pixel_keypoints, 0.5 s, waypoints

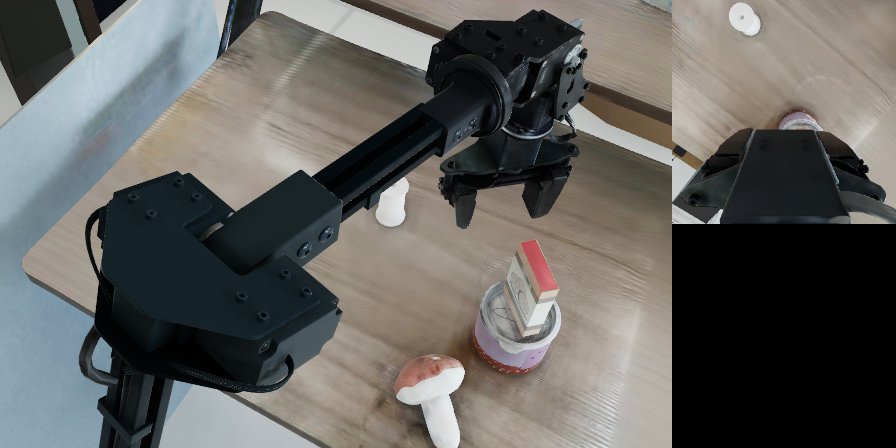R 127 -16 592, -1 59 81, 98 -14 12, 50. Camera 625, 0 -58 -81

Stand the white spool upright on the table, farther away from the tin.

R565275728517423696593411692
